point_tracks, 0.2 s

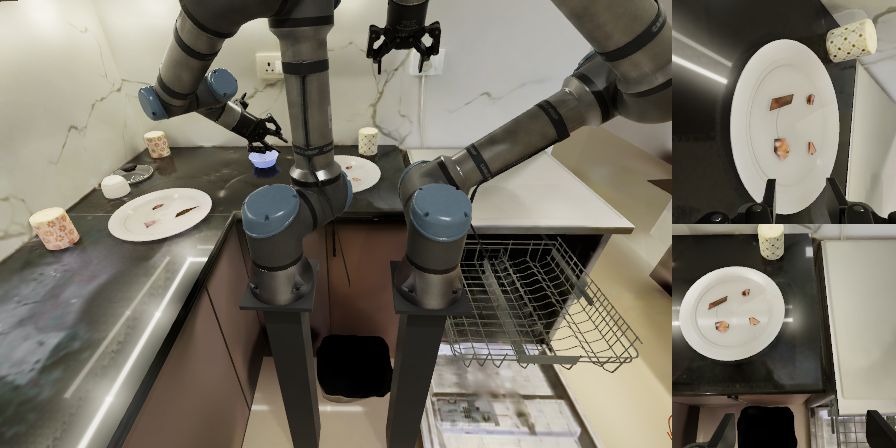R 144 -347 756, 6 43 90, 100 -1 -7, 88. L -181 -260 1093, 71 31 64, 62 -71 -34, 38. Camera 581, -3 -82 -58
0: (405.9, 19.2, 0.648)
1: (375.5, 72.2, 0.760)
2: (423.3, 70.4, 0.753)
10: (249.0, 126.8, 1.016)
11: (285.8, 137.9, 1.083)
12: (276.0, 151.7, 1.103)

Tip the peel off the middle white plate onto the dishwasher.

10: (253.1, 160.9, 1.080)
11: (289.2, 162.3, 1.137)
12: (283.4, 177.3, 1.158)
